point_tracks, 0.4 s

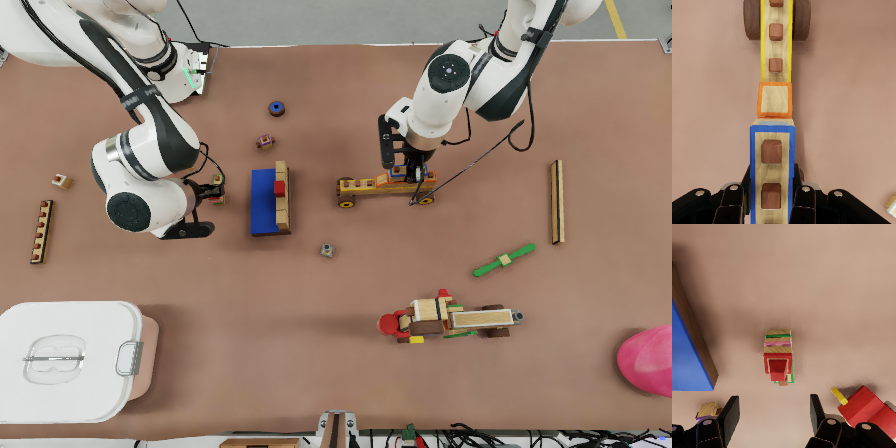R -346 -92 921, -1 -21 98, -100 8 1, 63. L 187 -133 906, 0 34 94, -4 -94 34, 32. Camera 933, -2 -35 -94
0: (186.6, 194.8, 0.804)
1: (220.9, 187.9, 0.921)
2: (189.6, 190.4, 0.922)
10: (418.2, 148.1, 0.793)
11: (406.9, 164.2, 0.915)
12: (409.1, 182.0, 0.898)

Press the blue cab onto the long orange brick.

0: (186.6, 194.8, 0.804)
1: (221.0, 187.9, 0.921)
2: (189.4, 190.4, 0.922)
10: (419.5, 152.7, 0.827)
11: (410.6, 171.2, 0.945)
12: (411.4, 178.0, 0.939)
